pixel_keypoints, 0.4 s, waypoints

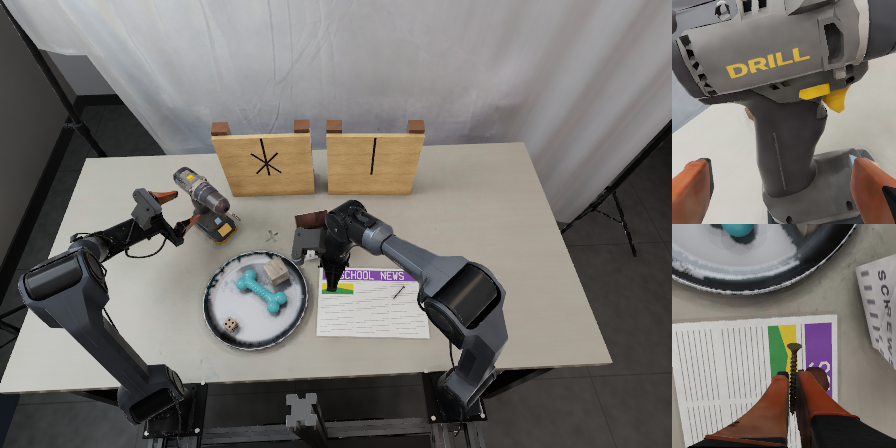R -15 98 903, -15 48 86, 8 -86 50, 5. L -384 -42 992, 59 -43 68, 69 70 -16, 80. Camera 942, 0 -53 -85

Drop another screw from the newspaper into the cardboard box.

R501456530479497522483490520 L305506499363498500336454500
